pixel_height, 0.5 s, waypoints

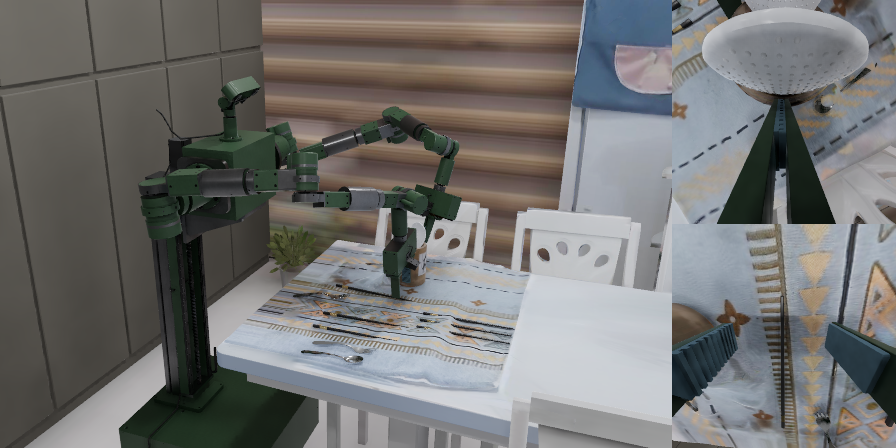R 187 805 1692, 7 99 11, -43 13 -89, 80. L 271 722 1857, -27 94 -22, -61 1 79, 0. Camera 851, 0 34 94, 100 0 0

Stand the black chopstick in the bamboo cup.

R400285047502499501497 L425238129500500500500
